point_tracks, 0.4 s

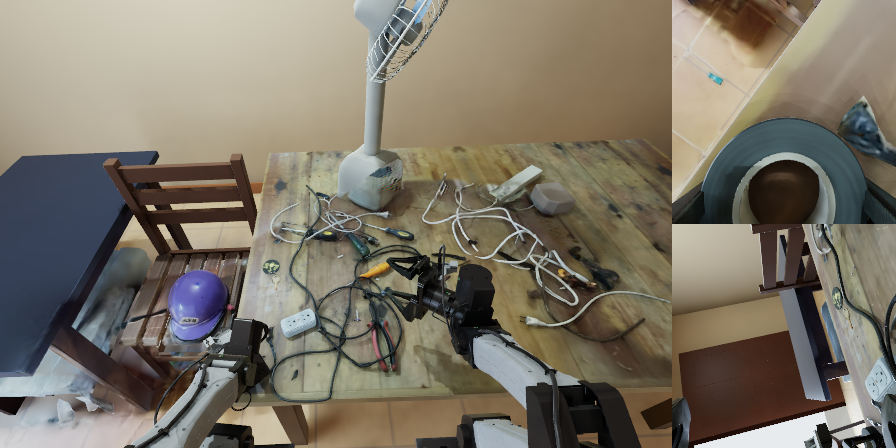R 129 122 754, -76 -31 57, 8 83 55, 97. L -223 356 784, -24 42 88, 78 -46 43, 66. Camera 820, -2 -70 -72
0: (443.7, 301.8, 0.685)
1: (393.7, 258.2, 0.722)
2: (393.0, 296.8, 0.786)
10: (240.4, 375.2, 0.679)
11: (257.1, 364.4, 0.803)
12: (224.0, 388.5, 0.766)

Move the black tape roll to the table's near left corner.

0: (443.7, 301.8, 0.685)
1: (393.7, 258.2, 0.721)
2: (393.0, 297.0, 0.786)
10: (240.6, 374.6, 0.679)
11: (263.1, 359.7, 0.810)
12: (217.8, 392.7, 0.759)
